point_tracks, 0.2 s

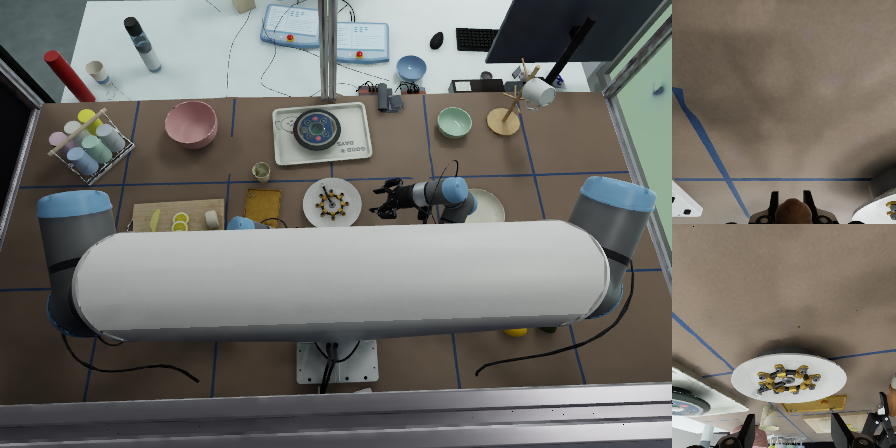R 130 -78 1430, -75 7 66, -23 90 -36, 69. L -85 96 1445, 66 26 70, -3 -93 38, 25. Camera 1438, 1 -37 -93
0: (403.8, 197.2, 1.351)
1: (376.5, 189.9, 1.447)
2: (371.3, 212.8, 1.414)
10: (285.7, 243.8, 1.360)
11: (311.4, 245.7, 1.453)
12: (311.5, 257.9, 1.437)

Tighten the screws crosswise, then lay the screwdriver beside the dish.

0: (403.7, 197.2, 1.351)
1: (376.4, 189.8, 1.447)
2: (371.2, 212.8, 1.414)
10: (284.5, 245.4, 1.374)
11: (310.0, 250.5, 1.462)
12: (310.0, 256.0, 1.455)
